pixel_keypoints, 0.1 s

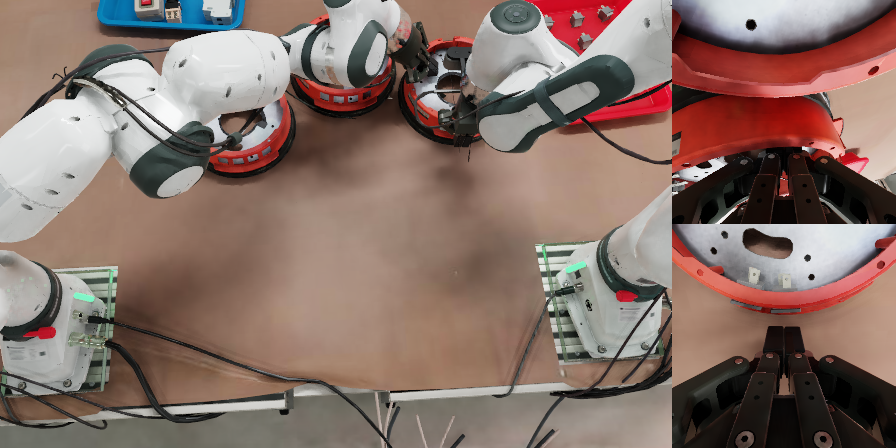R 255 -171 1148, 0 33 94, 100 1 0, 0. L 205 -336 1222, 54 13 83, 7 -99 11, 0. Camera 1085, 0 -34 -94

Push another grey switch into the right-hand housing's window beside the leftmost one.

R639327500622374500629374500 L564249516587279516586288516
